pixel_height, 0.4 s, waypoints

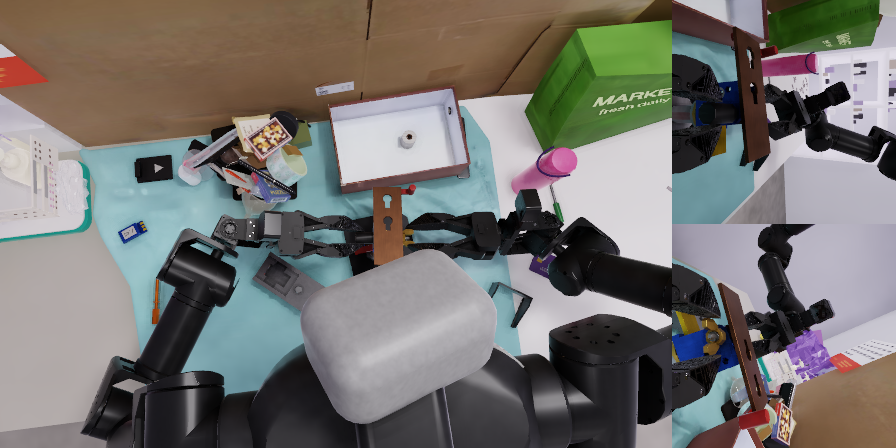R 149 952 127, -100 0 -1, -1 39 92, 37. L 44 954 126, 97 26 -1, -1 1 -100, 22. Camera 1116, 0 99 16, 100 0 0

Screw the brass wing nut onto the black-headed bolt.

R412237163500500500514 L359238161500500500513
